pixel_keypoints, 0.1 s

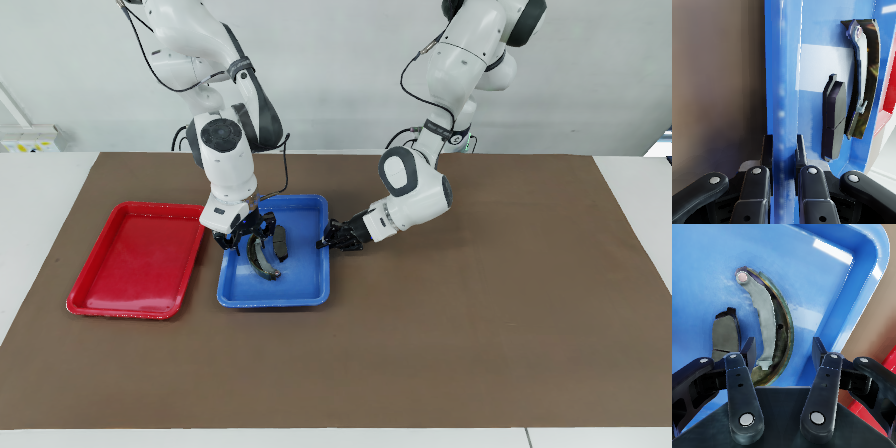R -206 56 917, -3 61 79, -93 28 -25, 56. L -34 56 981, -80 37 48, -60 -45 -66, 16. Camera 861, 2 -59 -80

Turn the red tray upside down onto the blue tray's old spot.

R375468475406509474378523485 L525507498483530503489534492
